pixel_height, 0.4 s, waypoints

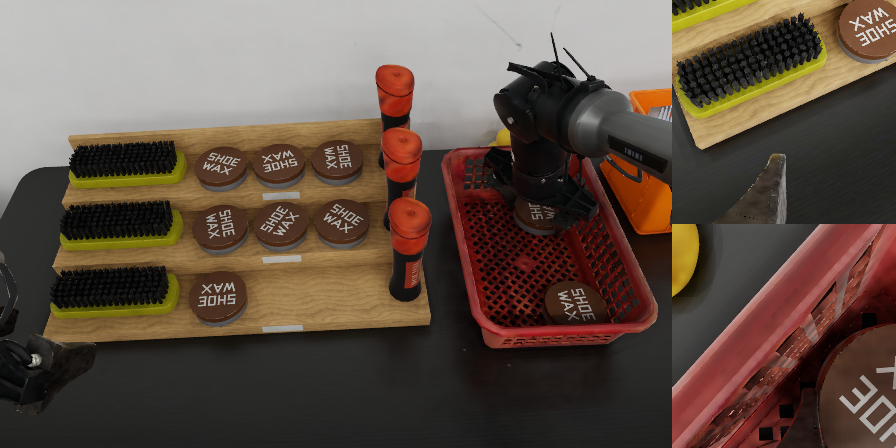R 238 550 494, 25 95 20, 68 -2 -73, 66. L -264 406 238, 27 78 57, 91 -1 -42, 82. Camera 569, -3 75 66, 100 4 0

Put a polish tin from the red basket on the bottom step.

R542202049500488500489 L041338163500500500501
